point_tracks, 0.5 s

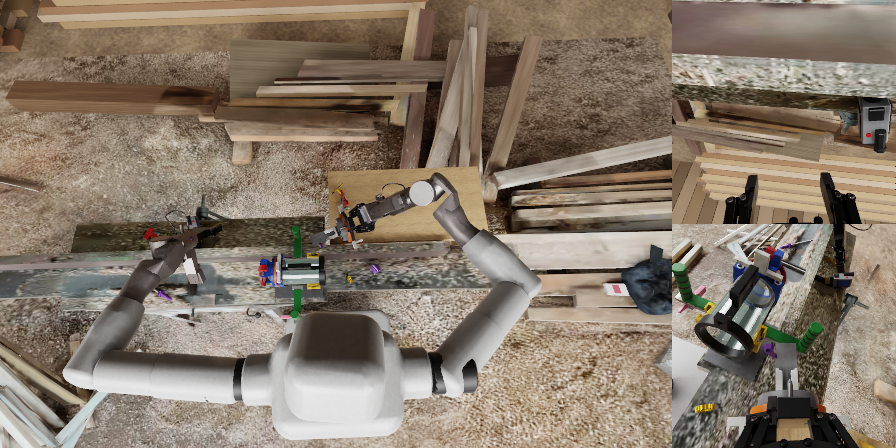R 44 1 1130, -77 35 54, -36 -93 9, 26. L -430 13 1262, 13 -25 96, -99 6 15, 58. Camera 1349, -1 -32 -95
0: (382.8, 209.6, 1.066)
1: (352.9, 231.1, 1.128)
2: (347.4, 217.2, 1.132)
10: (192.9, 237.7, 1.147)
11: (199.7, 228.4, 1.268)
12: (221.2, 227.0, 1.257)

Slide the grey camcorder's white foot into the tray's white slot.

0: (383.1, 209.3, 1.066)
1: (351.6, 226.8, 1.129)
2: (349.2, 220.8, 1.131)
10: (180.4, 233.8, 1.206)
11: (179.0, 229.7, 1.320)
12: (200.8, 223.6, 1.325)
